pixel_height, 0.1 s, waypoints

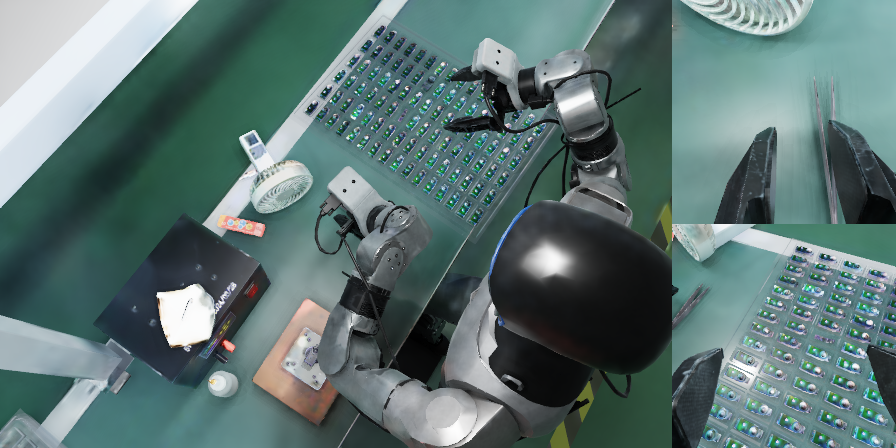R 182 701 450, -79 60 16, 22 3 98, 82. L 13 809 310, -48 75 45, 67 -1 74, 25. Camera 851, 0 94 34, 100 0 0

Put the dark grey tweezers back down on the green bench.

R454102150 L332229065508505499501
